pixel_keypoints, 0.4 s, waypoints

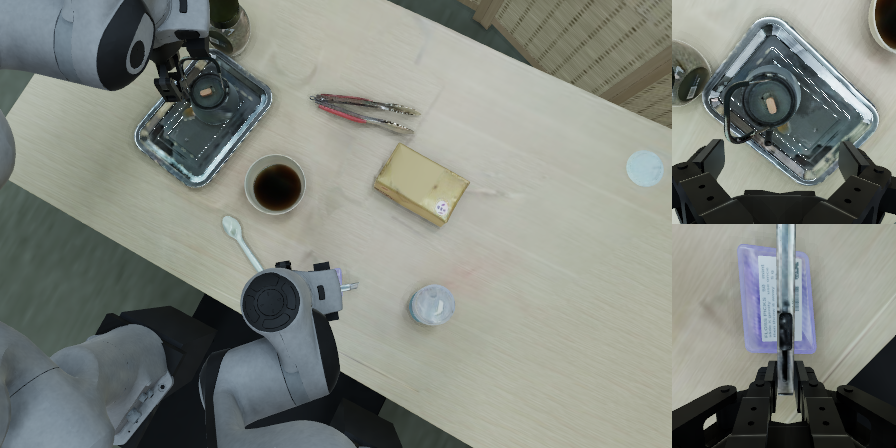R -81 136 912, -1 13 99, 18 98 -13, 13. L -259 -259 831, -1 12 99, 5 99 -12, 85. Camera 1001, 0 -12 -99

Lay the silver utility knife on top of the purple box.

R448608531453598526455614528 L322216500347316500347224500
